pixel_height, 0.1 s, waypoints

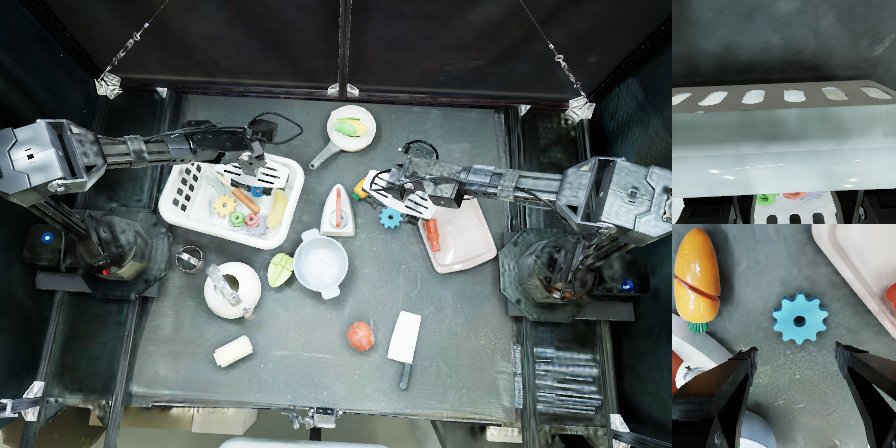R 125 906 272, -3 100 1, 89 3 -46, 59. L -175 928 332, -1 100 0, 97 1 -25, 33. Camera 962, 0 97 26, 100 0 0

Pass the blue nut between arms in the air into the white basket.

R393213049499502498501 L257190033500500499513
